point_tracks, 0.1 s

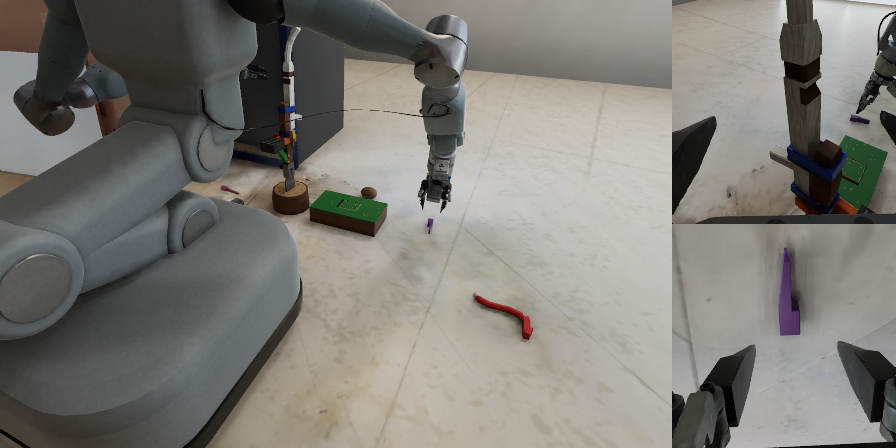R 316 -49 1309, 4 66 75, -97 -16 20, 56. L -212 -464 1236, 94 13 30, 19 53 -83, 101. Camera 755, 0 -83 -56
0: (437.2, 182.2, 1.219)
1: (443.7, 210.8, 1.301)
2: (420.2, 207.3, 1.316)
10: (228.3, 65.2, 1.200)
11: (268.8, 79.4, 1.186)
12: (266.9, 70.8, 1.286)

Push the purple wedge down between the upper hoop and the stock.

0: (437.5, 190.9, 1.238)
1: (440.3, 218.4, 1.323)
2: (422.1, 215.2, 1.334)
